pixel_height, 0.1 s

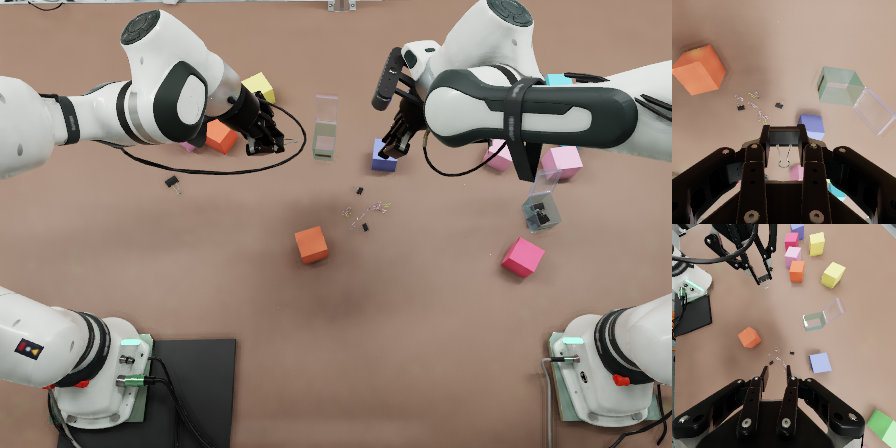R 91 789 459, -38 92 -5, 28 17 94, 33. L -128 805 481, 42 91 2, -4 0 100, 29. Camera 1036, -1 94 35, 100 1 0

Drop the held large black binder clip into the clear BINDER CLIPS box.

R337134269514474526499 L277142237499499501471
